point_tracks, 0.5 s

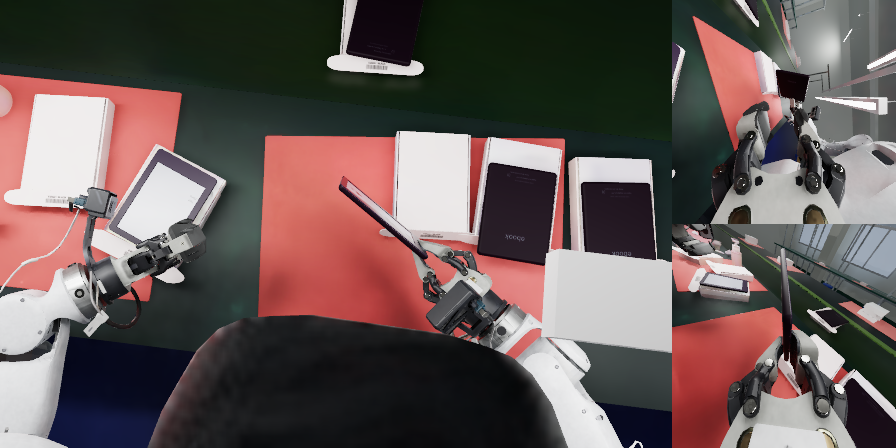R 121 34 873, -70 -69 17, 67 -72 -17, 9. L -198 17 841, 86 -45 21, 22 -4 -97, 31. Camera 1004, 0 -18 -98
0: (479.7, 305.6, 0.852)
1: (411.8, 254.2, 0.876)
2: (425.5, 240.0, 0.871)
10: (115.1, 276.4, 0.815)
11: (195.3, 235.7, 0.816)
12: (195.7, 236.4, 0.866)

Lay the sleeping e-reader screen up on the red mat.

0: (479.6, 305.6, 0.848)
1: (415.6, 249.8, 0.877)
2: (418.7, 245.7, 0.858)
10: (132.8, 259.7, 0.825)
11: (215.3, 234.6, 0.812)
12: (218.2, 232.3, 0.863)
